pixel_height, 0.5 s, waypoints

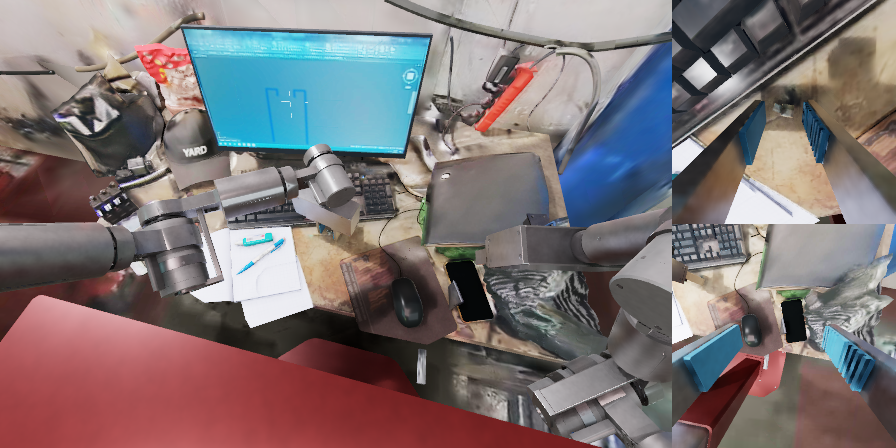R 280 465 217, 1 94 35, 100 0 -3, 74. L -11 707 402, 5 100 9, 89 0 -46, 34. Base. Head 15 60. Camera 724, 1 86 51, 100 -1 0

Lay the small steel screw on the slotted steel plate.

R508258259 L329232014500501500466 B500500500 E500500
